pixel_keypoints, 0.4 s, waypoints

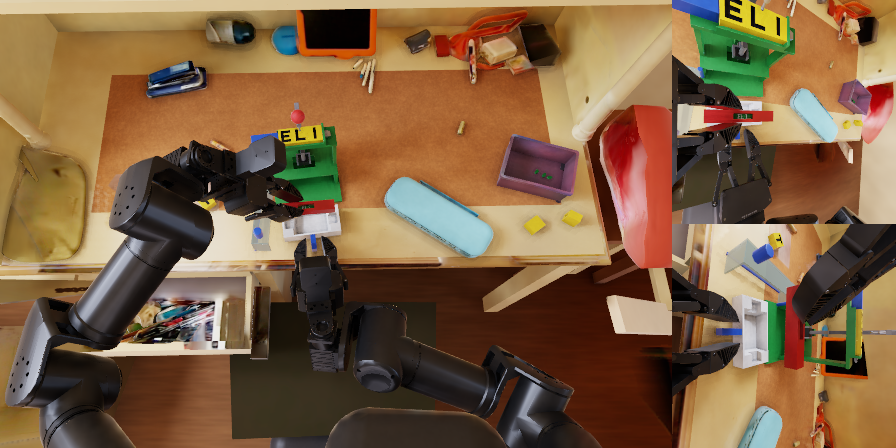R -42 43 991, -11 -65 75, 99 -12 4, 29. L -76 -34 912, 60 21 77, 9 94 -33, 19. Camera 974, 0 -33 -94

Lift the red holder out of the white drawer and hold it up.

R484601501465535501493530501 L409446500459480503458465497
